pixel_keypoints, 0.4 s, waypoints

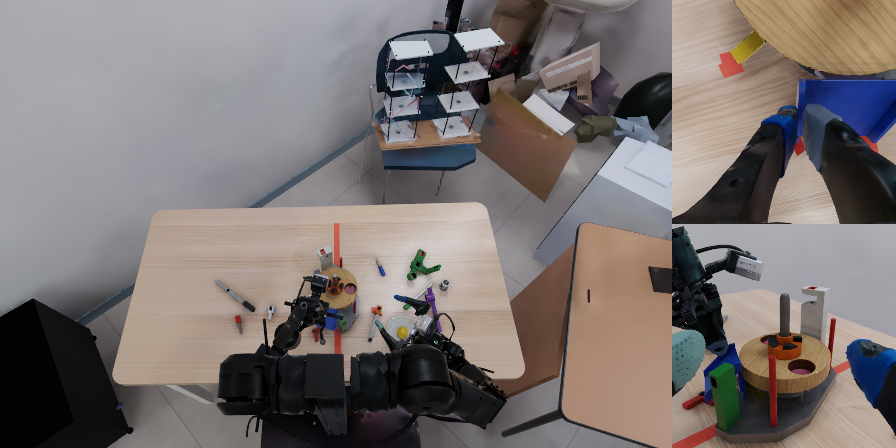R 138 230 1076, -80 -57 17, 59 -69 41, 84. L -51 255 1174, 11 24 96, 96 21 -16, 2. Camera 1224, -2 -52 -86

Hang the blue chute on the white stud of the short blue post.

R589671500540654499562605502 L472628504483631503479630502
